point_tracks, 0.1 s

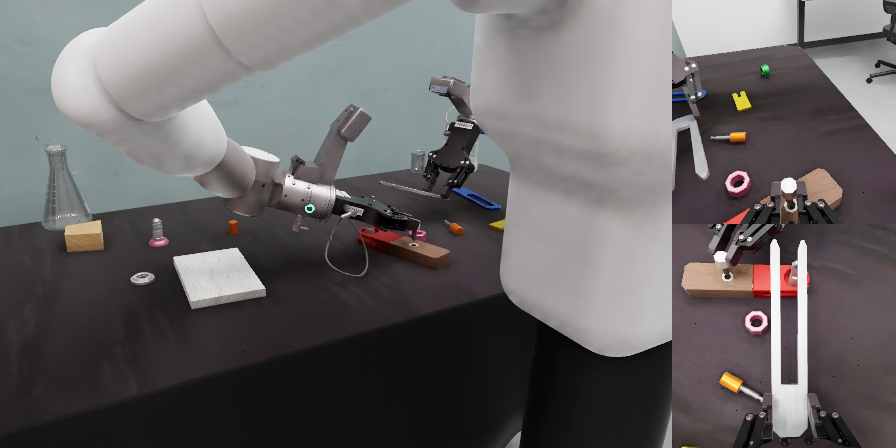R 186 -64 1081, -45 88 -16, -71 -24 66, 34. L 118 -2 921, 91 23 35, 27 33 -90, 15. Camera 366, 0 -94 -34
0: (464.9, 133.7, 1.101)
1: (449.7, 192.4, 1.064)
2: (425.7, 186.4, 1.099)
10: (342.2, 204.5, 0.879)
11: (416.1, 226.5, 0.905)
12: (407.3, 219.1, 0.937)

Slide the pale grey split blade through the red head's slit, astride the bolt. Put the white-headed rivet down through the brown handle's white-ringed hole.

0: (464.9, 133.6, 1.101)
1: (442.0, 190.4, 1.075)
2: (433.0, 188.2, 1.088)
10: (341.9, 205.3, 0.879)
11: (413.8, 226.1, 0.912)
12: (408.9, 222.0, 0.930)
